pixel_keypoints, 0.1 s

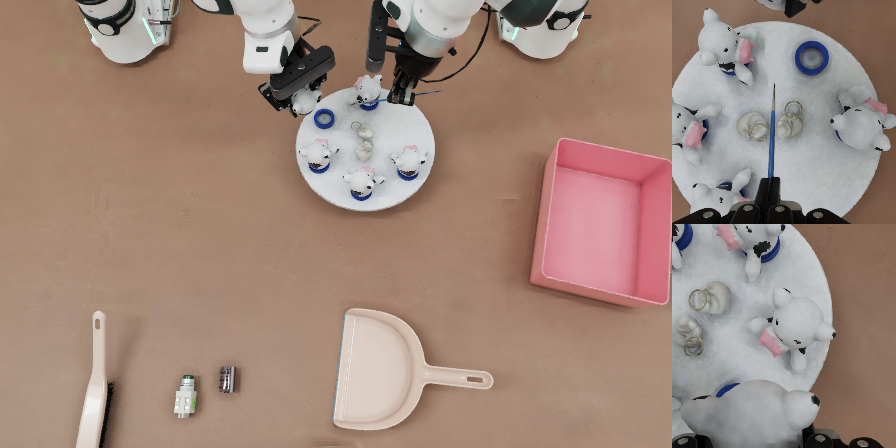R -64 -242 990, 20 45 87, -82 56 -10, 53. L 111 -242 937, -20 31 93, 10 -94 34, 3. Camera 1047, -2 -34 -94

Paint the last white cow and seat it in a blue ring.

R461241503480311496465318502 L594249488574302491572313493
